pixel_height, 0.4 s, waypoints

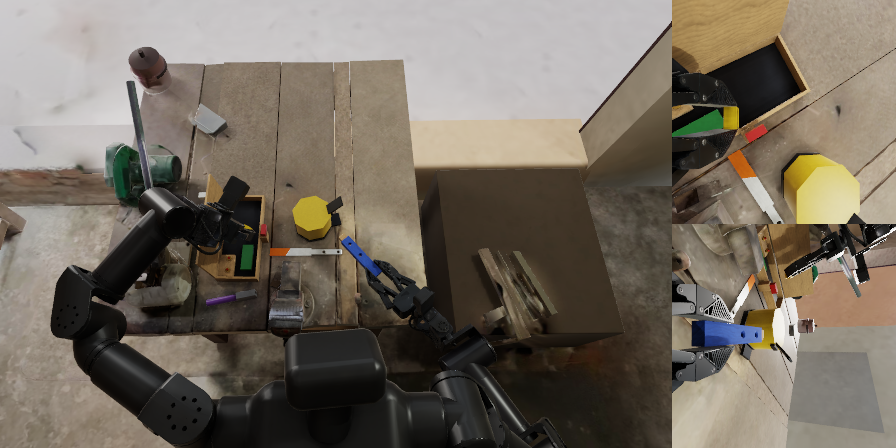R 99 1142 372, -65 18 74, 75 2 66, 28. L -263 1124 477, 16 93 32, 86 2 -51, 27. Camera 1265, 0 91 41, 100 0 0

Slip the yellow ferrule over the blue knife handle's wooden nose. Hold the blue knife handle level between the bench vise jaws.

R366265148503466500472 L253242160501536501473
